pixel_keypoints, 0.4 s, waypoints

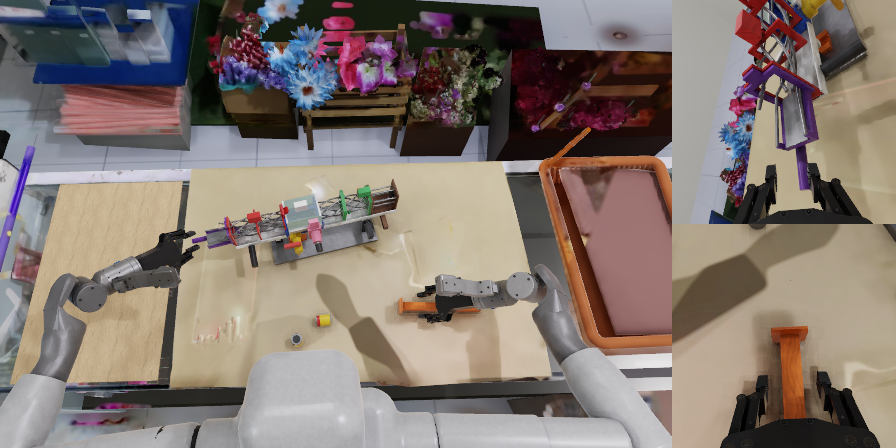R 216 201 1106, -74 25 62, 1 -92 38, 46. L -348 42 1081, 67 -39 63, 17 91 38, 30. Camera 1125, -1 -40 -92

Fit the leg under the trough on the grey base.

R626612508582644506581601509 L311559500360537499354514501
